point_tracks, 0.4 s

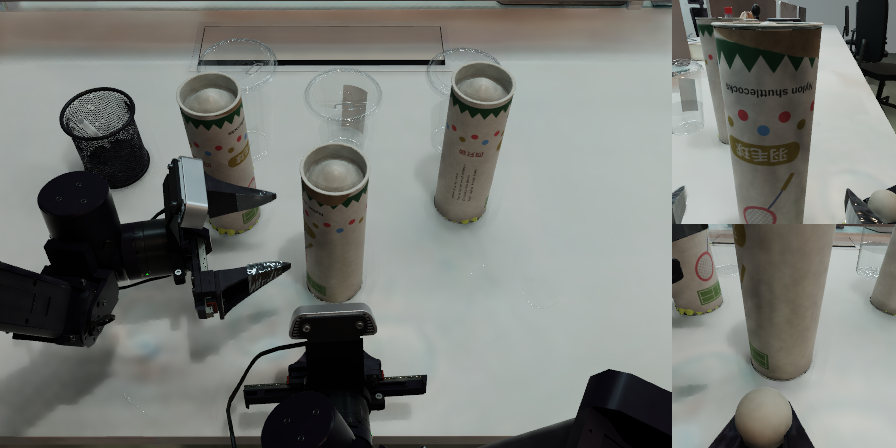R -4 112 719, -5 -60 80, 100 -5 3, 16. L -67 8 718, 98 -15 15, 21 79 -57, 87. Camera 702, -1 -59 -81
0: (338.9, 430.2, 0.623)
1: (314.6, 333.6, 0.718)
2: (349.6, 331.7, 0.719)
10: (152.1, 249.4, 0.700)
11: (279.5, 275.3, 0.687)
12: (263.3, 191.7, 0.749)

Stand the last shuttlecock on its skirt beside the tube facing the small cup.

0: (337.4, 429.9, 0.622)
1: (319.3, 332.8, 0.717)
2: (338.8, 331.7, 0.718)
10: (152.0, 249.1, 0.700)
11: (279.4, 275.2, 0.687)
12: (263.2, 191.3, 0.749)
